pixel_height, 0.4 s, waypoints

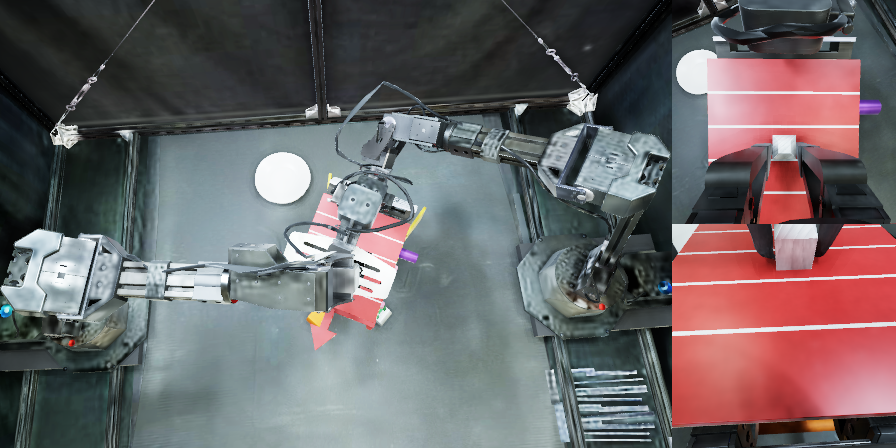R 25 808 225, -30 53 -79, -93 0 36, 36. L 9 724 190, 17 89 42, 93 -1 -36, 20. Camera 981, -1 95 32, 100 1 0

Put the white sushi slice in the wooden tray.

R354250172499500502464 L347257257500500500481
